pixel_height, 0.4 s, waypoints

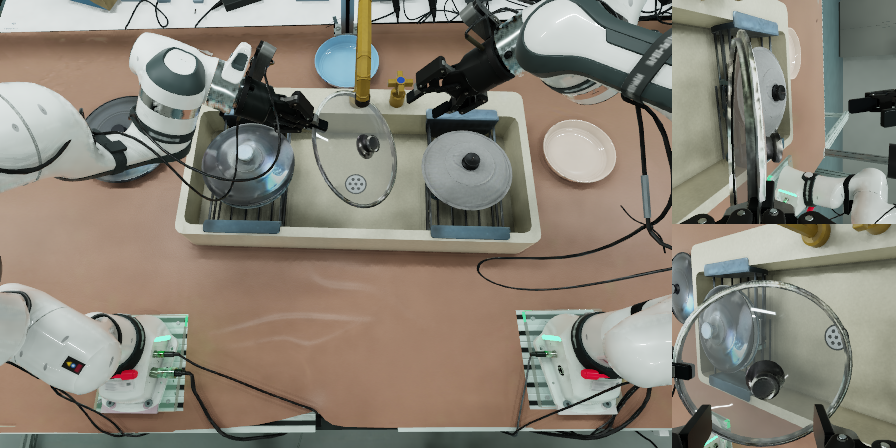R 158 665 468, -64 77 -1, 77 64 -3, 74. L -42 710 454, 88 45 -11, 45 -89 -6, 5. Camera 1035, -2 95 32, 100 2 0

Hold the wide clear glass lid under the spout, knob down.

R422106370500501501499 L326121317498490493495
